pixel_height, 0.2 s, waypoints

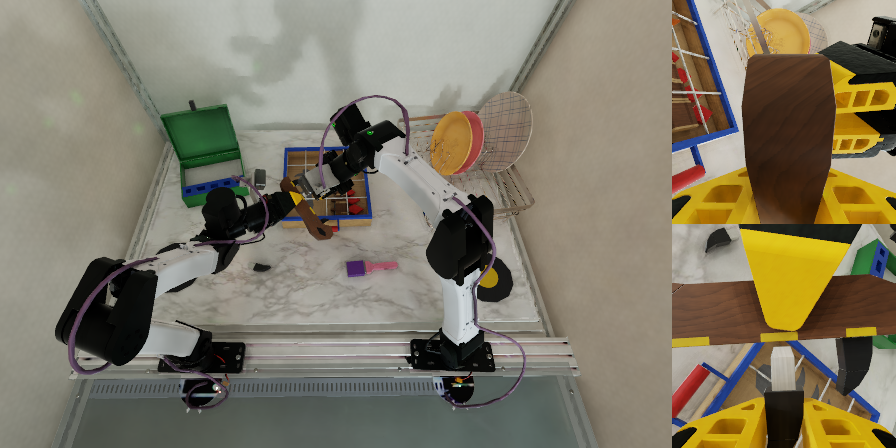R -40 639 478, -66 76 1, -54 -48 69, 16. L -87 647 447, 84 11 54, 32 -89 -33, 21. Camera 854, 2 86 51, 100 -2 0

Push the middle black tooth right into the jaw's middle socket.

R315188211502503495484 L295200207500500500479
